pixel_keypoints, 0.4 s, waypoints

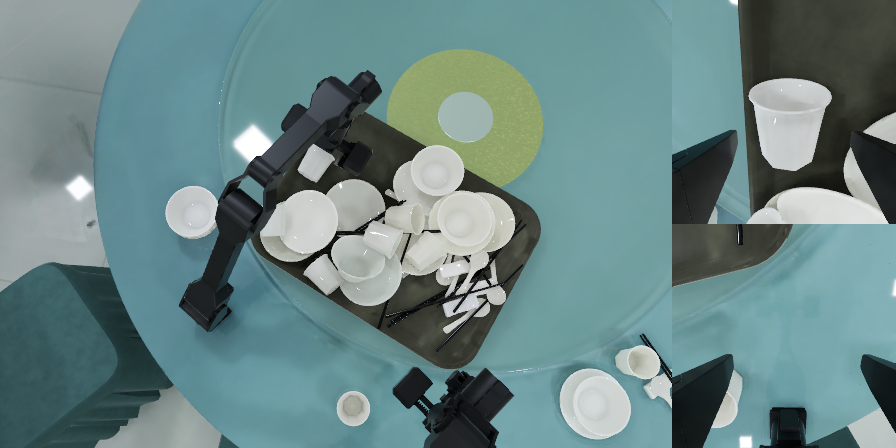R 184 342 953, 6 19 98, 70 69 -18, 82. L -31 -155 1134, -17 21 96, 85 52 4, 72. Camera 1147, -1 -24 -97

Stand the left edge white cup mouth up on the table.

R610799500581752500621811501 L494362509501411507468380508
